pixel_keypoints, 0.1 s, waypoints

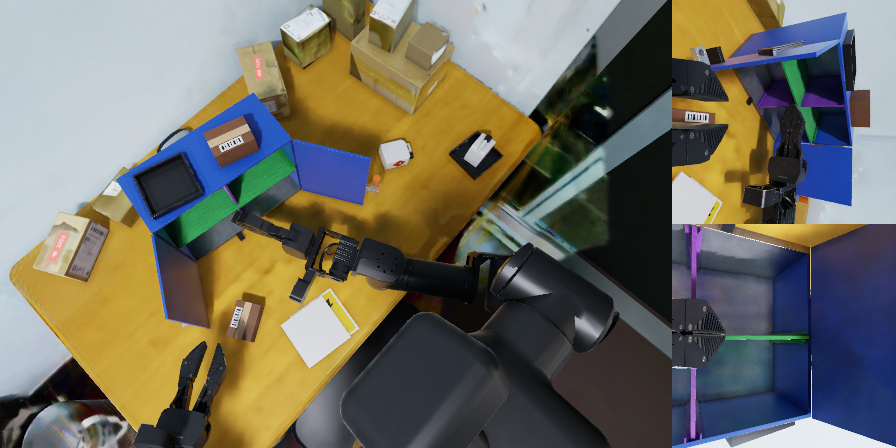R -217 -13 936, -93 -36 12, 0 -32 -95, 0. L -248 250 823, 13 -76 64, 99 13 -4, 25. Camera 1028, 0 -31 -95

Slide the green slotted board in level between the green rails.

R450516500403489500401485500 L354784501388691500362686500
